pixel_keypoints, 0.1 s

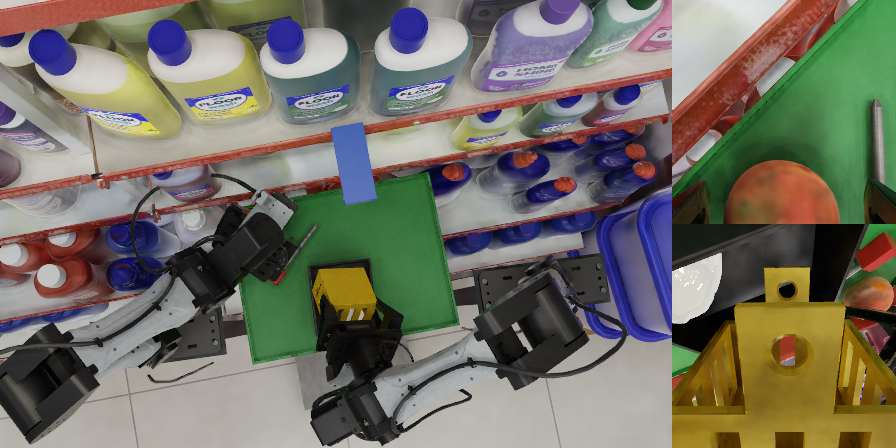R 19 120 1284, -26 -68 69, -94 1 -34, 74. L -107 8 1358, 30 -33 89, 82 56 -7, 74. Camera 1370, 0 -11 -99

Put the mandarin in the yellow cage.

R536712500529618495497619506 L400556508451540509406493508
